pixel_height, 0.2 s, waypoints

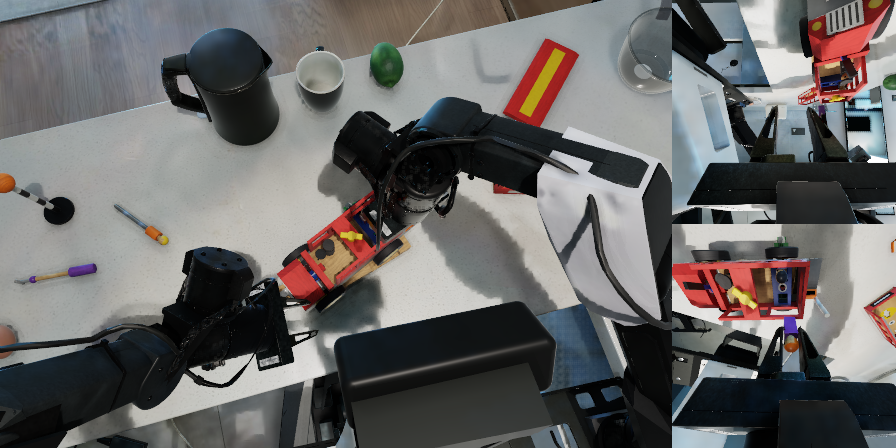R 92 628 178, 1 100 1, 82 -1 57, 18. L -39 633 39, 66 74 17, -24 -1 97, 35. Camera 816, 0 96 27, 100 0 0

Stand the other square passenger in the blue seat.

R389218187501494501482 L308318183500500500501
